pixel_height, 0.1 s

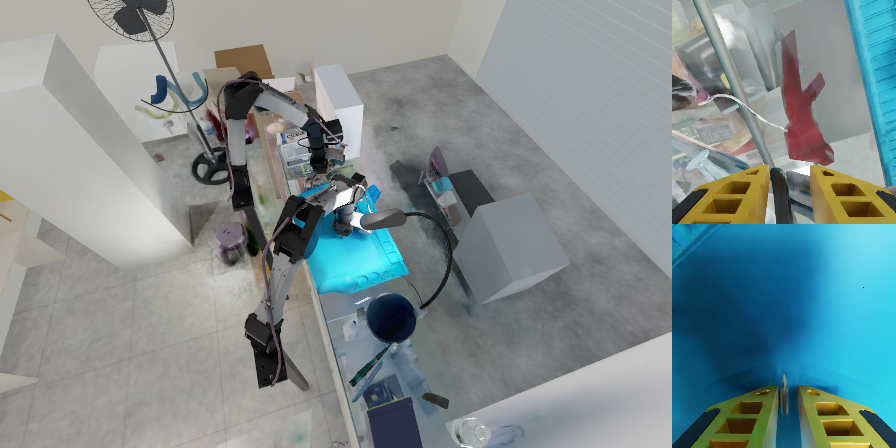R 27 914 573, 0 100 0, -24 0 -97, 10. L -59 899 858, 11 99 1, -2 1 -100, 22. Camera 930, 0 84 55, 100 0 0

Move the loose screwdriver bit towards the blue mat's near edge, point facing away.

R344233006499500501497 L323170031500500500499
